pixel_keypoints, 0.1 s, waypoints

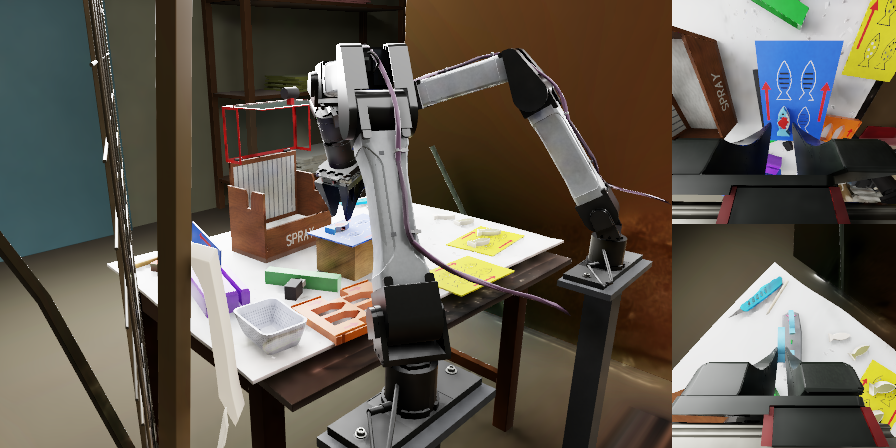R 128 -128 1367, 5 29 95, 99 8 -8, 11. L 12 -26 1065, 22 79 57, 75 23 -62, 33. Camera 427, -1 -95 -31

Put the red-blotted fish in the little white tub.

R556394501549423500557424501 L493402500517485502498477499
